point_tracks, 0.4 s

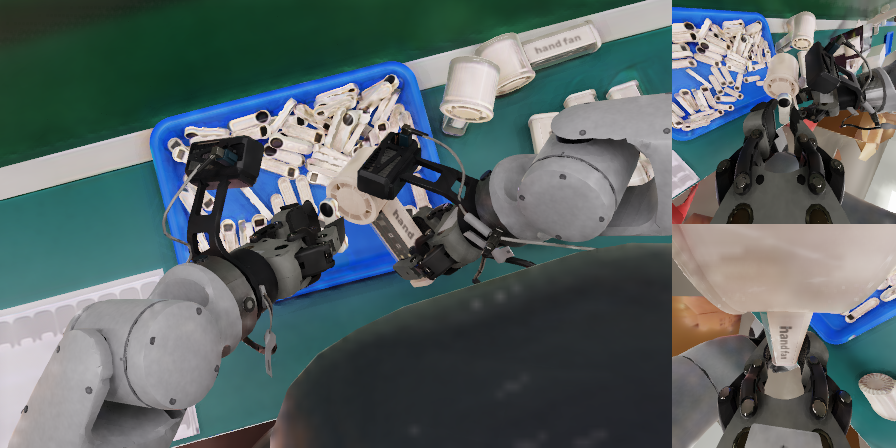R 81 34 891, -52 32 80, 49 -65 58, 39. L -9 6 796, 54 -36 76, 80 -5 -60, 15. Camera 1022, 0 -17 -99
0: (485.8, 220.1, 0.796)
1: (399.2, 275.3, 0.874)
2: (423.7, 238.0, 0.908)
10: (248.4, 282.2, 0.705)
11: (341.7, 229.6, 0.785)
12: (312.7, 231.3, 0.806)

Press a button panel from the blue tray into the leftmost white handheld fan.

0: (500.9, 239.7, 0.804)
1: (444.4, 282.5, 0.906)
2: (450.0, 266.9, 0.915)
10: (248.6, 282.6, 0.705)
11: (335.5, 230.3, 0.790)
12: (318.8, 231.2, 0.802)
